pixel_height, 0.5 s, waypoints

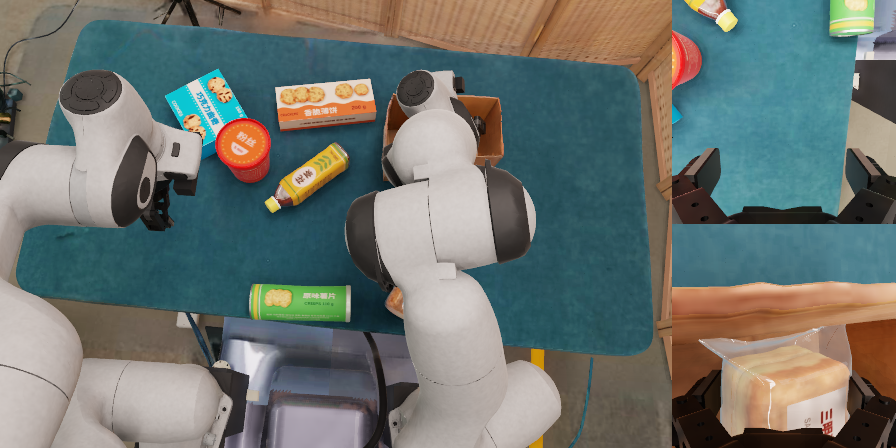R 280 1146 574, 42 89 17, 91 -41 -10, 79. L -272 886 329, 1 100 -2, -6 -2 -100, 85. Camera 1194, 1 95 30, 100 -1 0

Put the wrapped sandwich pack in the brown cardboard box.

R456133048501501499499
